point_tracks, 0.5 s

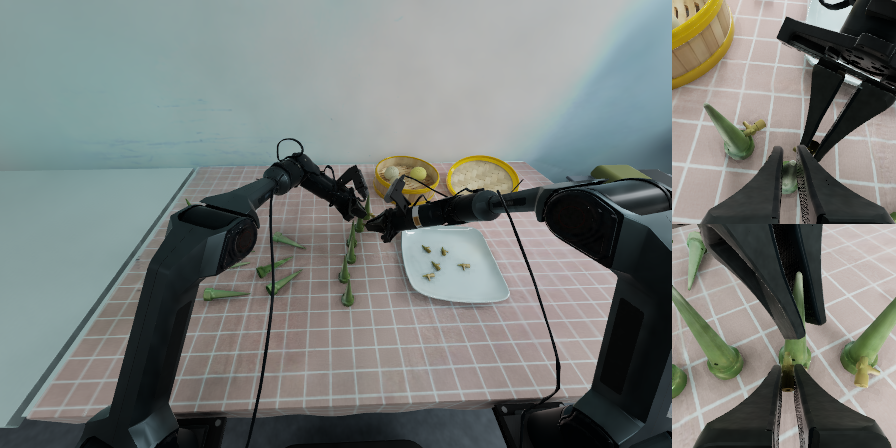R 100 3 651, -74 15 66, 44 -64 63, 7. L 72 -35 643, 72 42 55, 12 71 -70, 9. Camera 515, 0 -69 -72
0: (410.8, 218.1, 0.572)
1: (369.3, 228.1, 0.642)
2: (372.6, 222.0, 0.660)
10: (330.2, 190.2, 0.576)
11: (362.2, 215.1, 0.633)
12: (360.2, 208.2, 0.653)

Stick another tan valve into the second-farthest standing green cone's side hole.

0: (409.5, 219.2, 0.578)
1: (369.5, 228.5, 0.653)
2: (371.9, 224.1, 0.665)
10: (330.2, 190.2, 0.576)
11: (361.8, 214.0, 0.636)
12: (360.5, 209.3, 0.650)
